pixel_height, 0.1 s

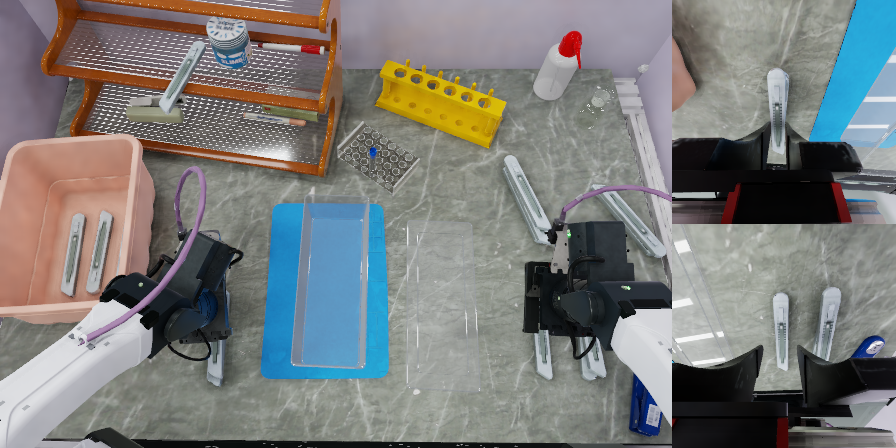R 299 802 210, 2 94 35, 100 0 -6, 53. L -212 805 200, -2 94 33, 100 0 8, 22. Camera 845, -3 91 42, 100 3 0

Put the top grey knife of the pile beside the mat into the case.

R542325019499500500501 L214328040500500500478
